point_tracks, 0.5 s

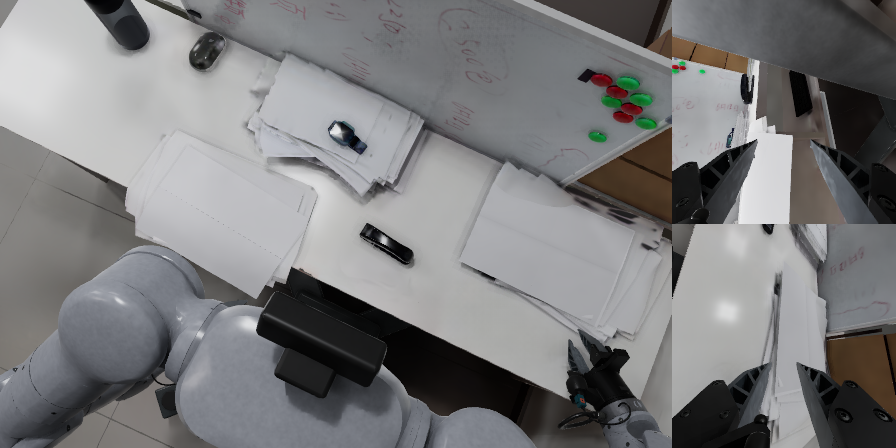R 451 217 1032, -11 -64 76, 30 -75 -58, 29. L -201 171 1153, 82 -41 41, -20 47 86, 62. Camera 1148, 0 -16 -99
0: (608.1, 395.4, 0.940)
1: (569.6, 347.7, 1.046)
2: (584.1, 331.2, 1.018)
10: (187.2, 334.1, 1.104)
11: (239.4, 312.2, 1.188)
12: (241.2, 299.0, 1.118)

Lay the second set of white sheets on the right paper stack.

0: (608.0, 395.3, 0.940)
1: (569.4, 347.7, 1.047)
2: (584.1, 330.9, 1.018)
10: (153.4, 312.2, 1.109)
11: (208.7, 299.2, 1.197)
12: (210.8, 282.2, 1.127)
